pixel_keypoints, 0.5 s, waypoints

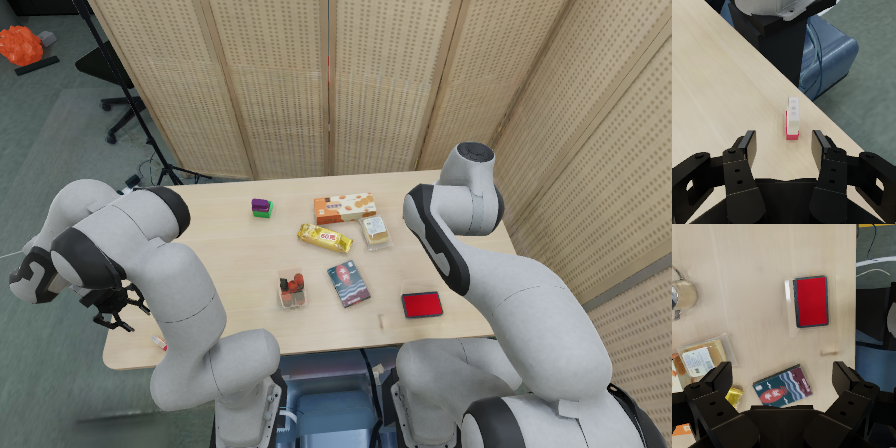R 253 37 948, -3 54 84, 0 84 -54, 85. L -575 276 1028, 54 72 42, -57 69 -45, 48. Camera 1131, 2 -55 -84

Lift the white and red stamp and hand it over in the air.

L269604505291661500313629504
